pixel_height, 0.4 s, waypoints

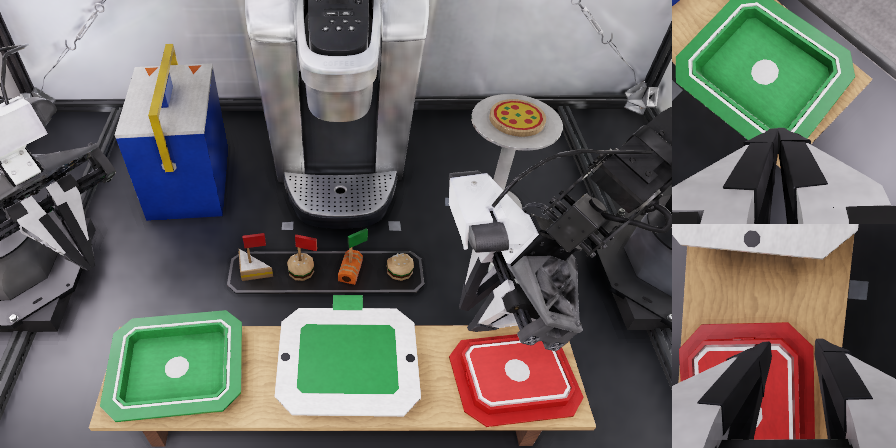R 144 503 336, -48 87 -7, -11 2 99, 24. L -266 458 374, 53 68 -50, -71 4 -71, 0. Camera 668, -1 74 68, 100 1 0

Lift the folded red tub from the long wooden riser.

R463366130505499469501 L050275214500520507500
